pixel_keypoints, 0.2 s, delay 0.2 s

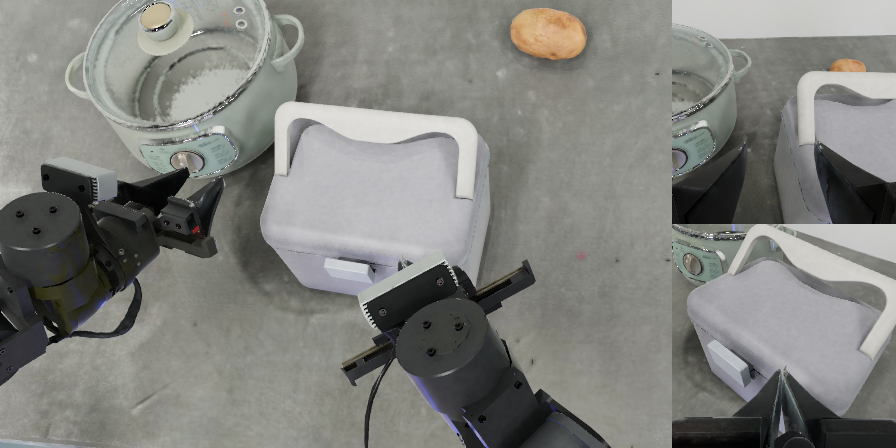R 62 42 675, -25 -49 84, 88 -48 -1, 0. L -132 -40 741, 53 -57 63, 84 22 -50, 43. Camera 818, -22 -43 -88

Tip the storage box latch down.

R579679514514575512533557514 L310515496422421497378405497
